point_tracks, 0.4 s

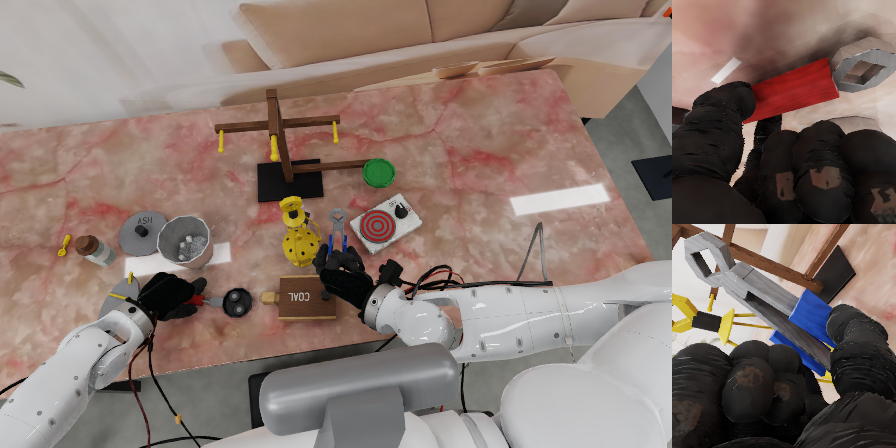R 2 50 801, 2 -52 85, 100 5 1, 33, tips 8 -123 200, 6 -171 199, 8 -122 130, 21 -121 123, 31 -118 111. L -318 171 908, 50 39 78, 4 -90 42, 16, tips -2 126 186, -6 161 189, -1 122 125, 9 123 120, 18 125 100. Camera 914, 0 -41 -91
0: (336.1, 288.2, 0.698)
1: (324.0, 248.2, 0.800)
2: (350.4, 249.5, 0.801)
3: (0.008, -0.123, 0.200)
4: (0.006, -0.171, 0.199)
5: (0.008, -0.122, 0.130)
6: (0.021, -0.121, 0.123)
7: (0.031, -0.118, 0.111)
10: (152.3, 285.0, 0.815)
11: (198.6, 291.2, 0.916)
12: (195.6, 306.9, 0.900)
13: (-0.002, 0.126, 0.186)
14: (-0.006, 0.161, 0.189)
15: (-0.001, 0.122, 0.125)
16: (0.009, 0.123, 0.120)
17: (0.018, 0.125, 0.100)

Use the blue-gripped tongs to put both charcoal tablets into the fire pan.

0: (353.9, 271.3, 0.734)
1: (339.2, 230.7, 0.829)
2: (364.6, 231.1, 0.829)
10: (152.3, 285.0, 0.815)
11: (198.0, 294.7, 0.912)
12: (196.3, 303.3, 0.904)
13: (-0.002, 0.126, 0.187)
